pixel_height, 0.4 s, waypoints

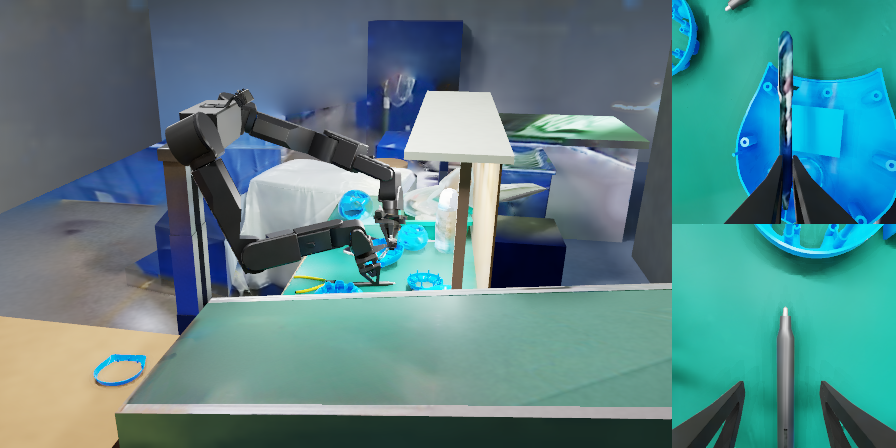R 120 790 1675, 35 93 5, 8 2 -100, 59. L 183 745 1863, -2 92 -40, -88 17 44, 8. Camera 818, 0 34 94, 100 0 0

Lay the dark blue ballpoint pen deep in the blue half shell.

R373281018498500502501 L388248052501500502492
